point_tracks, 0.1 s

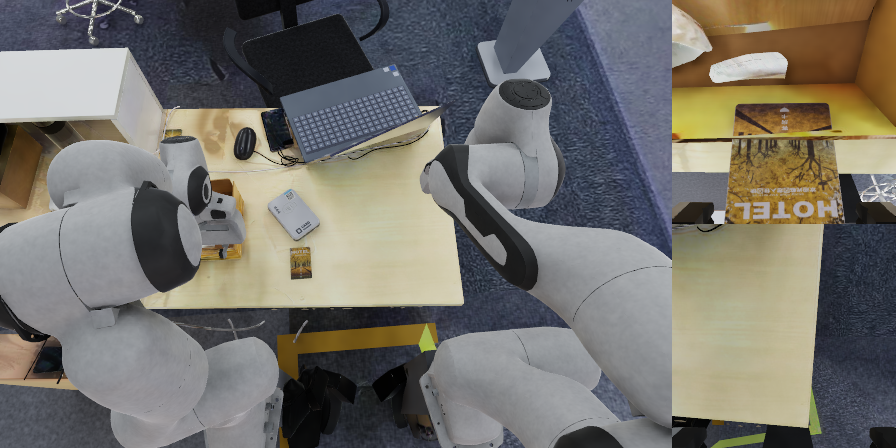R 257 -63 851, -1 41 91, 100 -8 4, 78. L -306 70 1011, 2 84 54, 100 -3 0, 68. Camera 1057, 0 -40 -92
0: (486.4, 158.2, 0.742)
1: (442.2, 193.9, 0.849)
2: (491.0, 190.0, 0.853)
10: (195.0, 209.9, 0.946)
11: (224.0, 253.3, 1.011)
12: (186.4, 254.5, 1.011)

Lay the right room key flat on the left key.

10: (195.0, 209.9, 0.946)
11: (222.9, 253.4, 1.011)
12: (187.6, 254.5, 1.011)
